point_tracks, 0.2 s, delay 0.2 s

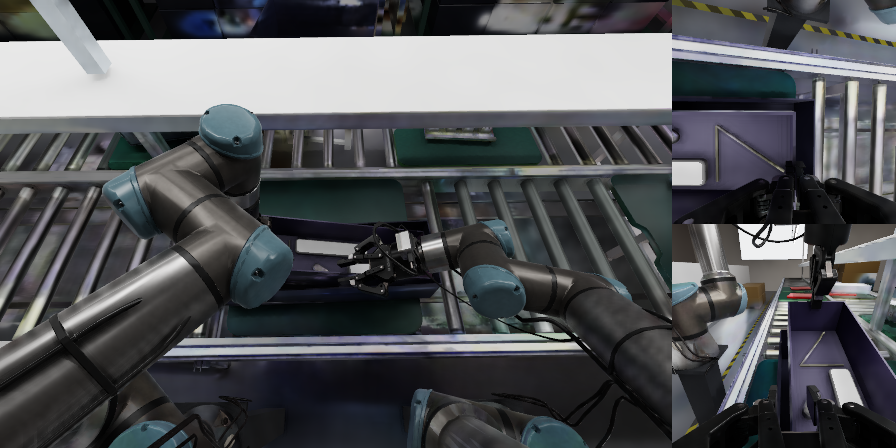R 18 105 645, -90 25 35, -4 -86 50, 35. L -207 32 631, -25 49 83, -97 -8 -24, 4. Camera 767, -1 -50 -87
0: (397.9, 260.9, 0.603)
1: (344.8, 284.5, 0.632)
2: (343.4, 260.6, 0.659)
10: (237.3, 209.3, 0.531)
11: (232.8, 238.8, 0.628)
12: (244.6, 239.6, 0.634)

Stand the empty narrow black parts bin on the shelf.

0: (393.2, 265.4, 0.624)
1: (341.9, 287.1, 0.653)
2: (340.7, 265.6, 0.678)
10: (237.2, 209.4, 0.531)
11: (233.7, 239.0, 0.629)
12: (243.6, 239.6, 0.634)
